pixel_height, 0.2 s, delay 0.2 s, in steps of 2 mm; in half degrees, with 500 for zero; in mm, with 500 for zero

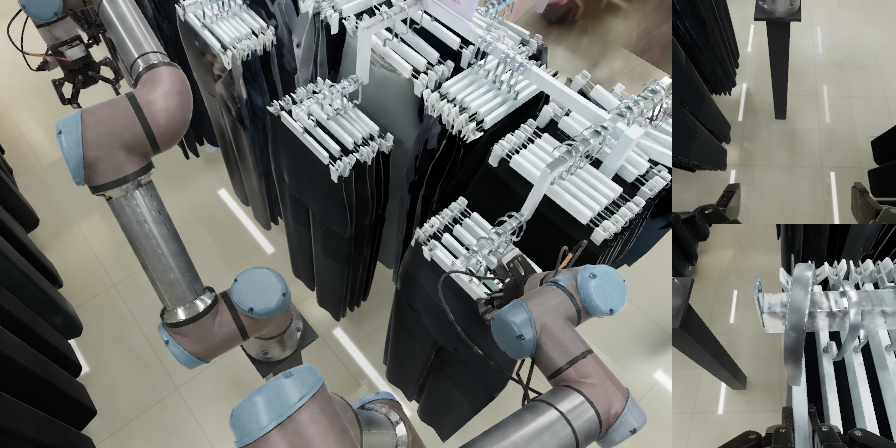R 302 947 438, -27 89 36, 79 -1 62, 13. L -571 896 929, 26 91 -33, -78 0 -63, 88. Camera 2127, 0 84 55, 100 0 0

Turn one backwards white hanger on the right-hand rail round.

R484300589500500500487 L104109616500500500500
